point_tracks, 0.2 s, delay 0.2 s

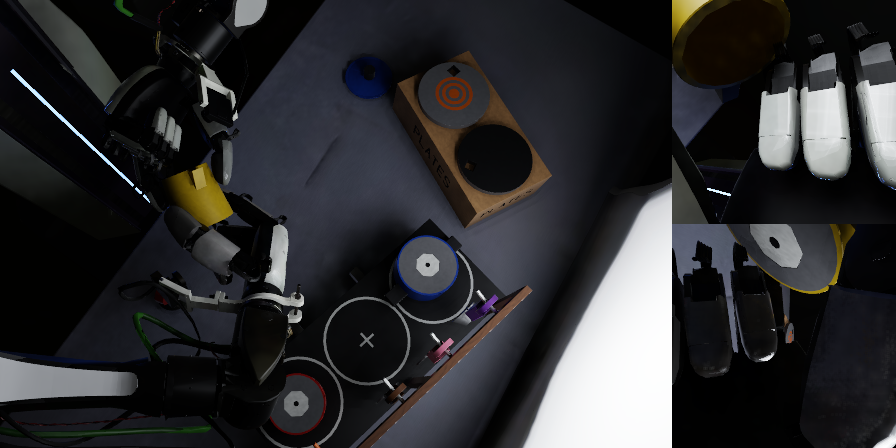R -172 -21 683, -36 -91 -19, -37 33 -87, 65, tips 43 115 71, 46 25 78, 22 74 7, 36 73 -8, 46 74 -26. L -177 -45 671, 31 84 44, -92 39 -9, 60, tips 46 -110 68, 46 -24 72, 24 -71 8, 36 -69 -6, 50 -67 -21. Camera 833, 0 -28 -96
0: (235.5, 293.4, 0.705)
1: (216.1, 197.5, 0.719)
2: (175.6, 218.1, 0.646)
3: (0.043, 0.115, 0.071)
4: (0.046, 0.025, 0.078)
5: (0.022, 0.074, 0.007)
6: (0.036, 0.073, -0.008)
7: (0.046, 0.074, -0.026)
10: (144.9, 94.0, 0.618)
11: (159.6, 200.0, 0.667)
12: (221.8, 174.7, 0.674)
13: (0.046, -0.110, 0.068)
14: (0.046, -0.024, 0.072)
15: (0.024, -0.071, 0.008)
16: (0.036, -0.069, -0.006)
17: (0.050, -0.067, -0.021)

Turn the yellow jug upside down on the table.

0: (236.2, 293.4, 0.705)
1: (207.3, 202.4, 0.701)
2: (187.8, 212.3, 0.665)
3: (0.043, 0.116, 0.071)
4: (0.046, 0.024, 0.078)
10: (145.0, 93.0, 0.618)
11: (149.0, 203.3, 0.665)
12: (231.5, 170.3, 0.675)
13: (0.045, -0.118, 0.068)
14: (0.044, -0.016, 0.073)
